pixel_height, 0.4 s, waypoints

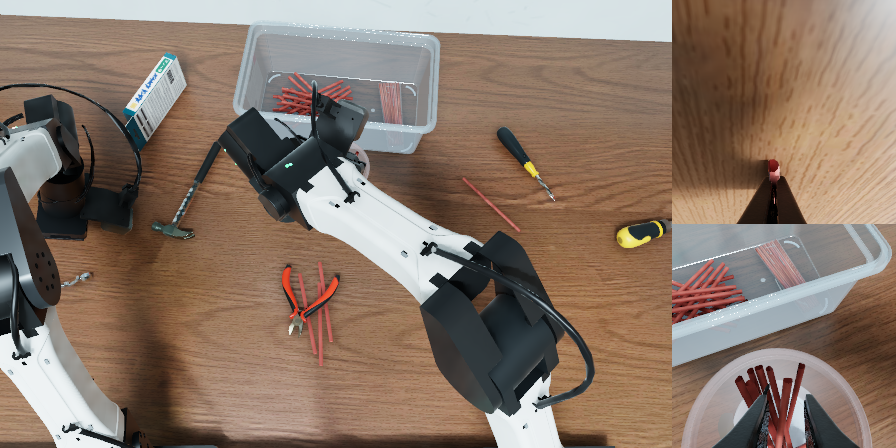R 9 714 416, 35 67 66, 89 -2 -45, 19. L -421 844 368, -34 94 -5, 9 -2 -100, 3. Camera 858, 0 91 40, 100 0 0

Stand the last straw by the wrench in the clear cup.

R369145187502492503501 L057211049506499501497
